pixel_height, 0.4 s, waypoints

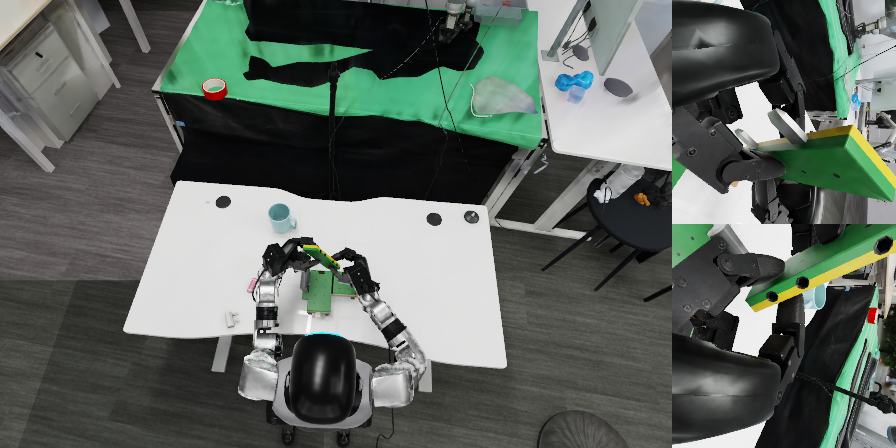R 3 1043 483, -97 11 23, 22 -12 97, 14, tips -8 74 129, -7 98 127, -48 45 63. L -31 1012 486, 98 7 -21, -22 14 -97, 14, tips 6 -80 129, 8 -97 128, -40 -46 63. Camera 1255, 1 86 51, 100 -2 0

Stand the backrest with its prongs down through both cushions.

R331264212500500500486 L320258244500500500523t500500500
